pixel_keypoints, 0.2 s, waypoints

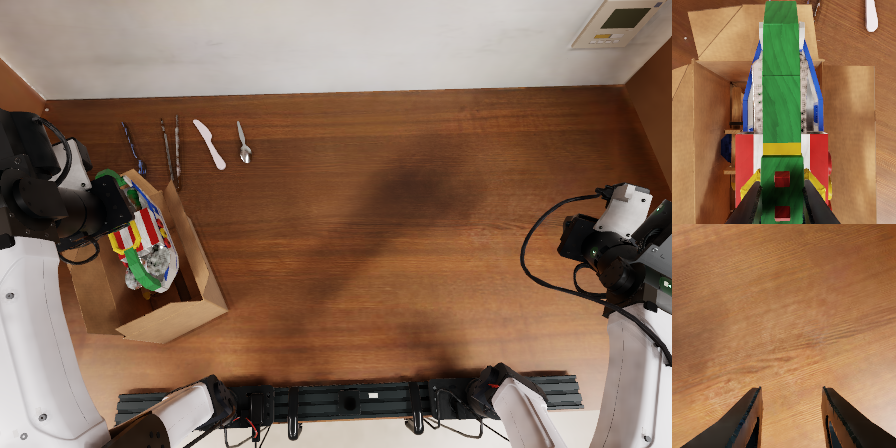R 424 2 631, 20 -37 91, 96 28 -10, 30. L -339 -15 543, -19 -1 98, 88 -44 17, 18. Camera 793, 0 -36 -93

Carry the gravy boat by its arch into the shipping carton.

R774547500727497500753507500 L243498515290494509277502515
